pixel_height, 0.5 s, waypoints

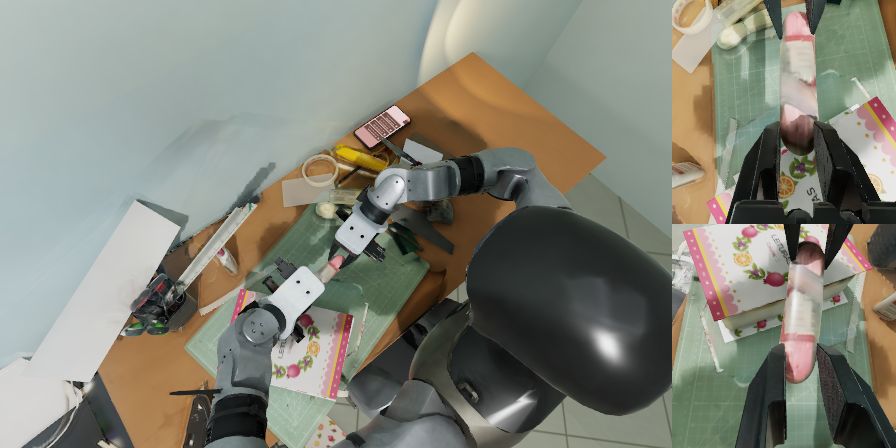R 1 617 190, -54 67 -52, -78 -16 60, 18. L -53 615 134, 35 77 53, 70 16 -70, 19. Camera 770, 0 92 39, 100 0 0

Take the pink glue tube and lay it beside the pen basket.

R338261153500500500536 L306293153500500500481
